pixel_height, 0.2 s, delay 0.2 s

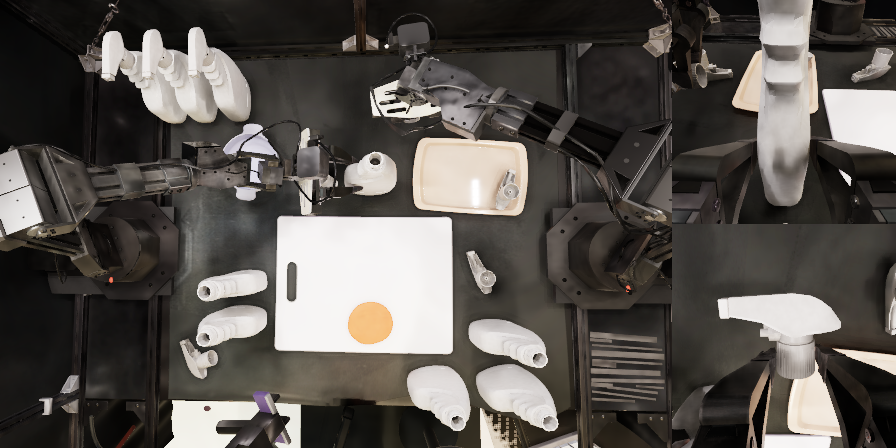R 89 763 261, 1 99 16, 99 -3 12, 30. L -13 768 142, 91 42 1, 2 -1 -100, 38. Camera 856, -7 100 7, 100 7 0

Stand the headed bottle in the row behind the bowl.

R397107163529498500470 L355186113501499498462
